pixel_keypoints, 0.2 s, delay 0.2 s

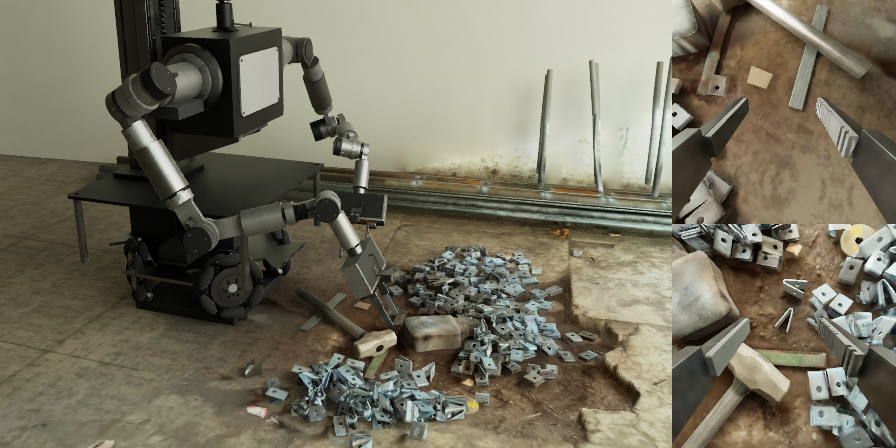R 128 213 1734, 48 85 21, -25 36 -90, 58. L 46 83 2089, -12 96 -27, -99 -8 15, 57. Camera 910, 0 -94 -34

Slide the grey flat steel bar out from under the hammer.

R538574517563631511555650515 L517503485495560487517567480
